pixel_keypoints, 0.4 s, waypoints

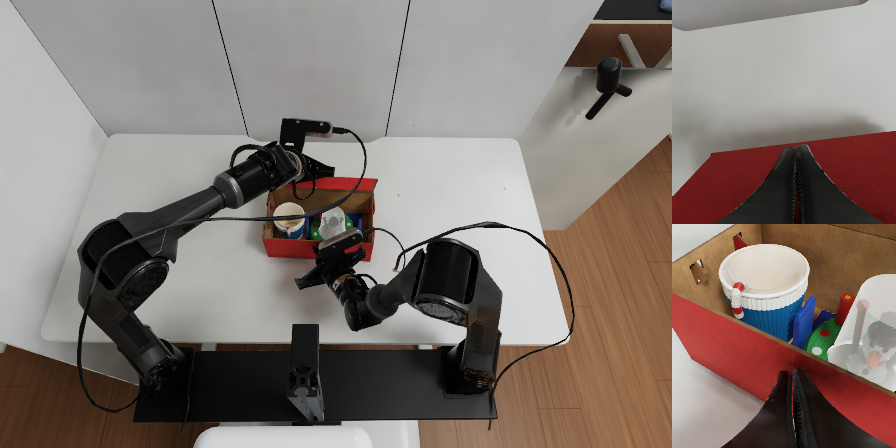R -40 60 929, -42 -46 78, 88 -41 23, 0. L -77 -121 867, 10 -13 99, 99 13 -8, 0. Camera 933, 1 -48 -88

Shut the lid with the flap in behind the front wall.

R506589488480546490487541490 L452460520467466519458465519
